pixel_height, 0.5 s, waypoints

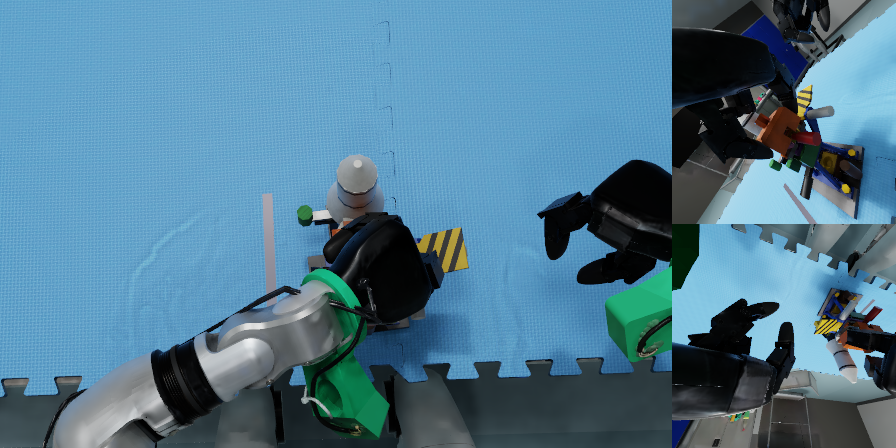R 221 852 223, -32 93 -18, -78 -15 61, 23, tips -2 67 134, -3 98 132, -43 38 56. L 31 882 218, -20 84 50, -97 -11 -21, 56, tips 8 -53 136, 5 -116 137, -37 -38 67. Camera 1040, 0 96 29, 100 0 0

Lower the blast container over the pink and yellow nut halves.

R571260189500500500506t500500500i500500500m500500500 L368274152500500500455t500500500i500500500m500500500
